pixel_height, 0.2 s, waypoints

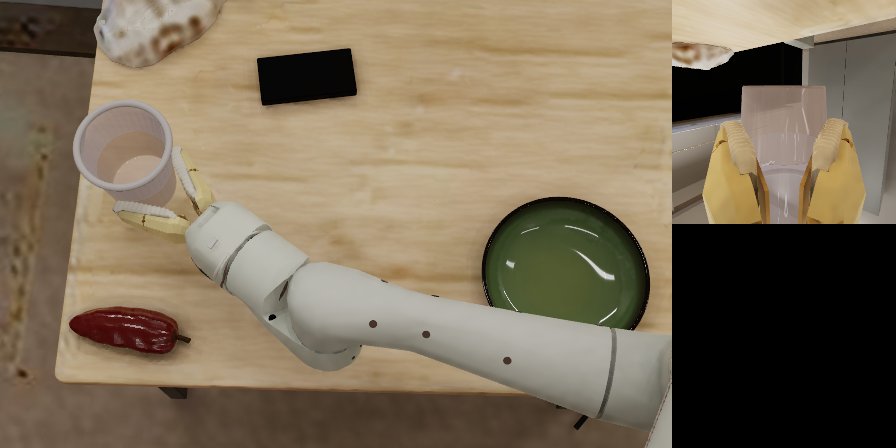R -211 973 389, -73 21 65, -66 0 -75, 76. Camera 1089, 0 94 33, 100 0 0

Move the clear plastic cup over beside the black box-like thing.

R239145101500532501459
